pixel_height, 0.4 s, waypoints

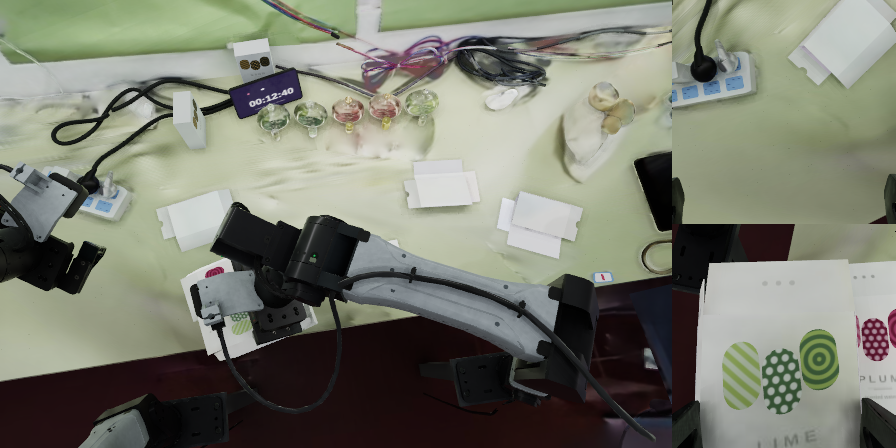R -123 622 75, -48 85 -21, -36 3 93, 75. L -377 557 167, -2 89 46, 89 23 -40, 97. Camera 809, 0 95 32, 100 0 0

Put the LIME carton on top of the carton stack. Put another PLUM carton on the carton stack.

R238314198501498502498 L064237251500500500501
